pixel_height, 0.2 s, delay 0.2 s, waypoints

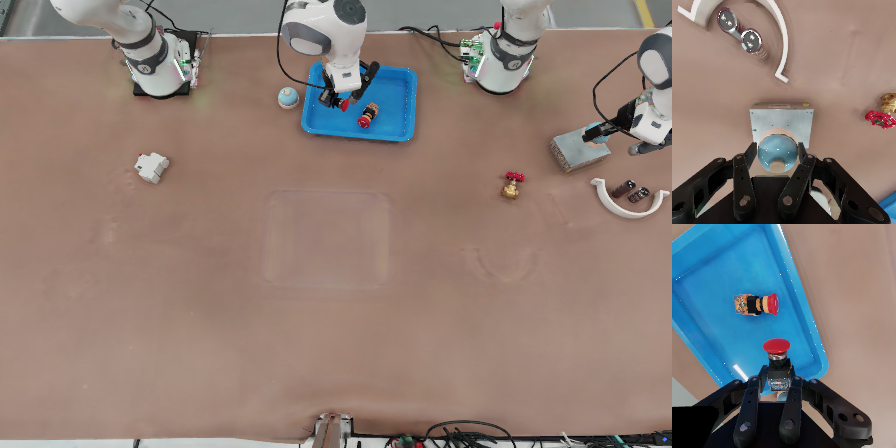R -31 951 728, -15 98 14, -48 5 -87, 35. L 685 938 592, -8 97 23, -94 1 -35, 65. Camera 1039, -2 94 34, 100 2 0

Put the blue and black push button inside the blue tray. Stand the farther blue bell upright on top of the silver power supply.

R332100087495500504465 L595133102500500501460
